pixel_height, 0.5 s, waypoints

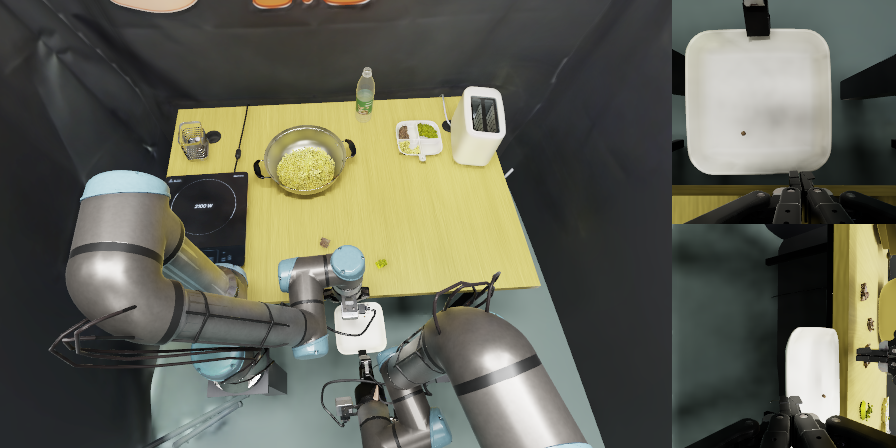R 73 1101 158, -8 57 82, -6 -82 57, 3. L 26 1067 304, 0 100 0, -100 0 -6, 4. Camera 1096, 0 89 46, 100 0 0

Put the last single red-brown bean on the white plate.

R363355000500500500497 L351311016500500501496
